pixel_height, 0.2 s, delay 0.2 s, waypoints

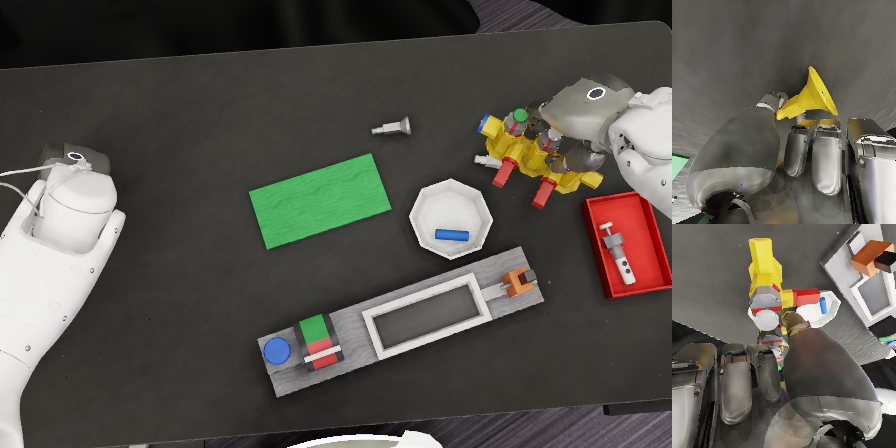R 290 828 322, 0 100 -1, 24 -1 -97, 30, tips -50 -79 199, -47 -117 198, -28 -76 99, -8 -78 92, 10 -84 81. L -372 941 287, -34 93 -10, -29 -1 96, 27, tips -44 81 199, -41 116 198, -19 77 101, 2 79 94, 19 86 84. Camera 956, 0 97 25, 100 0 0

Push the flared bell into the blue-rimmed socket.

R548146128500500500470t500500500i500500500 L092194017500500500473t502505498i501498499
